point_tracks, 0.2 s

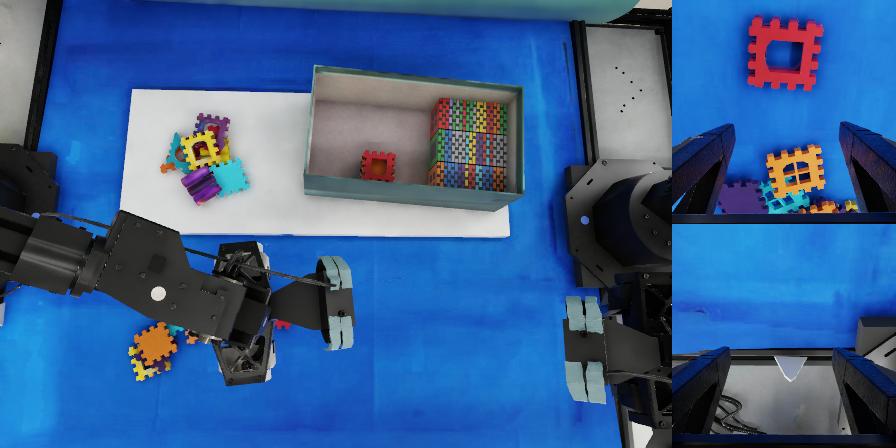R 324 141 531, -4 19 98, 2 -98 19, 58. L -105 114 568, -3 22 97, 10 97 -22, 58. Camera 655, 6 -19 -98
0: (688.1, 350.3, 0.414)
1: (609.5, 375.9, 0.524)
2: (603.1, 308.4, 0.539)
10: (236.0, 310.1, 0.451)
11: (255.9, 344.6, 0.559)
12: (252.3, 282.8, 0.576)

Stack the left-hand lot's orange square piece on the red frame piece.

0: (688.1, 350.5, 0.414)
1: (609.5, 375.8, 0.524)
2: (603.1, 308.6, 0.539)
10: (164.0, 334.3, 0.435)
11: (203.8, 361.7, 0.545)
12: (190.0, 299.9, 0.559)
